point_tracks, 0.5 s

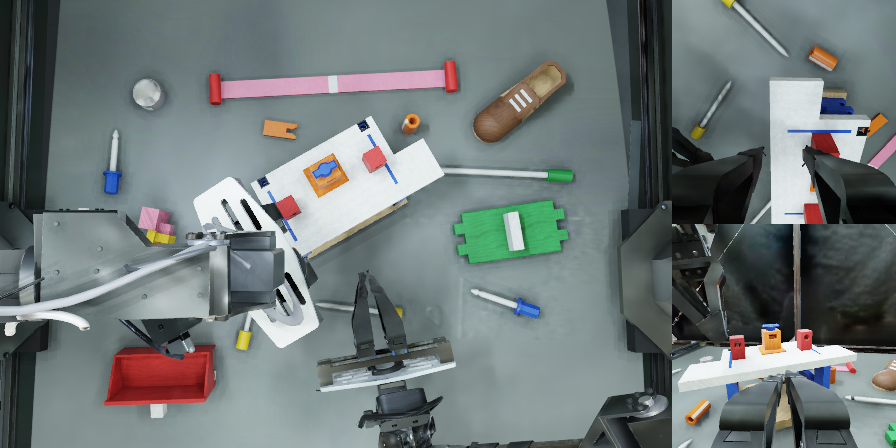R 36 66 596, -20 -98 0, 98 -20 3, 0. L -50 24 561, 12 -3 99, -51 -86 4, 29. Camera 714, -1 -7 -100
0: (388.4, 385.3, 0.596)
1: (358.9, 283.5, 0.596)
2: (376.1, 279.9, 0.596)
10: (260.5, 256.1, 0.442)
11: (277.9, 226.7, 0.562)
12: (301.3, 266.2, 0.560)

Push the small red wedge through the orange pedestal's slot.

0: (407.0, 363.1, 0.628)
1: (362.9, 272.7, 0.625)
2: (378.5, 266.6, 0.626)
10: (253.5, 247.4, 0.435)
11: (267.2, 220.1, 0.556)
12: (307.5, 260.1, 0.551)
